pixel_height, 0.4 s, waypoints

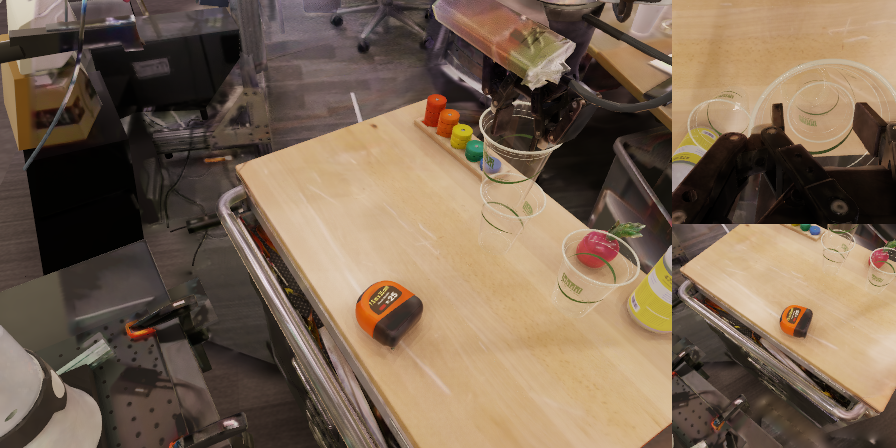R 209 344 440, 4 100 -2, -45 3 89, 54. Camera 595, 0 74 67, 100 0 0

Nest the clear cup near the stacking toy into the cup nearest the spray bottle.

R579154250501498505501
